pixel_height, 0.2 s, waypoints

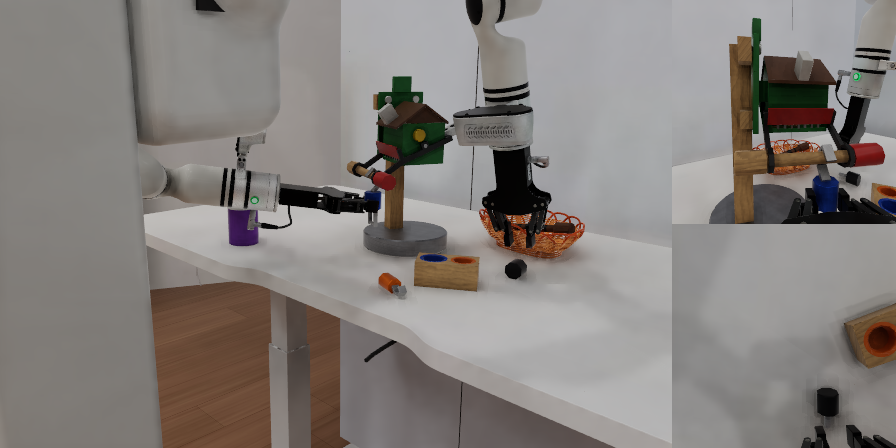R 262 225 849, 19 97 12, -82 9 57, 25. L 47 192 914, 98 15 14, 14 0 -99, 25. Camera 282, 0 24 97, 100 0 0

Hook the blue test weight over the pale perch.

R519236057500500500499 L367204090500500500475
